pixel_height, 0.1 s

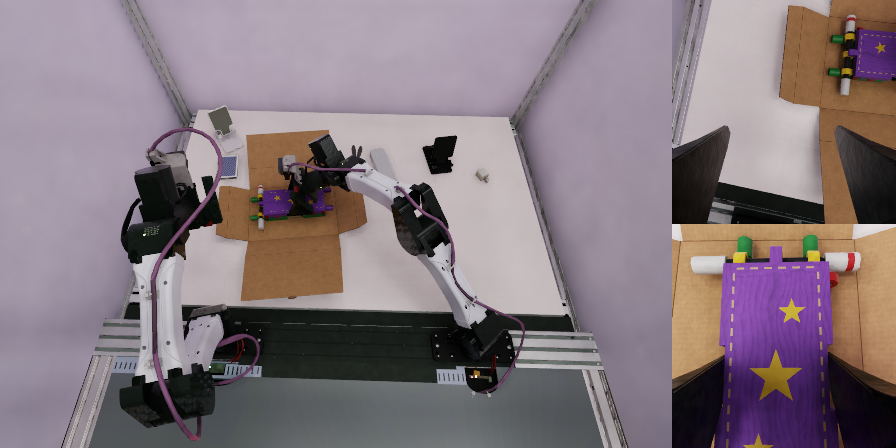R -128 891 585, -86 50 -10, -11 0 99, 75. L -317 700 431, -15 63 76, 98 -1 19, 86. Camera 930, 0 87 49, 100 0 0

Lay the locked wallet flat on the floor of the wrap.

R292201036500501499459 L195211230500500500501
